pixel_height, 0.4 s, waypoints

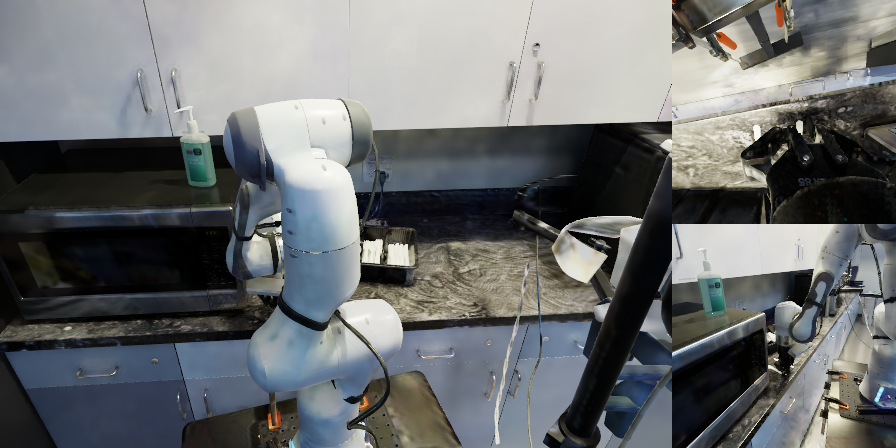R -147 801 870, 0 100 0, -99 0 12, 27. Camera 818, 0 50 86, 100 0 0

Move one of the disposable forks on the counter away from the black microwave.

R283316014501501499501
